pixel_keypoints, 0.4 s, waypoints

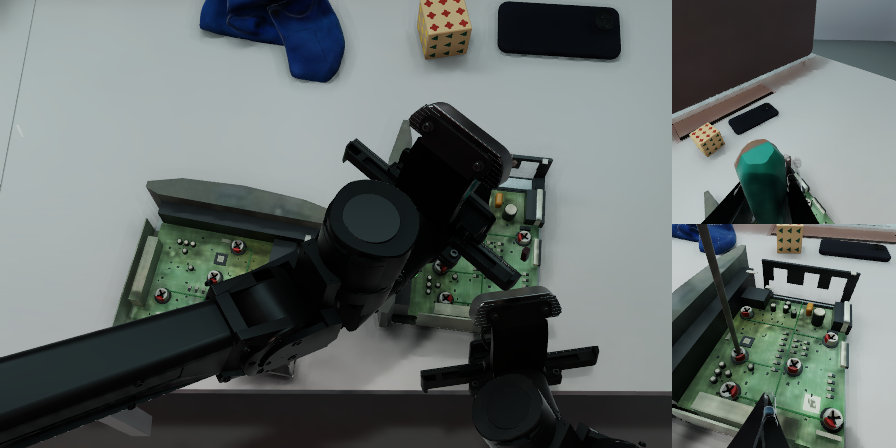R 159 91 814, -12 -66 74, 99 -13 4, 0. L 122 -50 654, 67 -56 50, 73 64 -26, 20. Camera 847, -2 -38 -93

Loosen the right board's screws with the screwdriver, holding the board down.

R686777507643642510662637509 L590569495647422518626408507
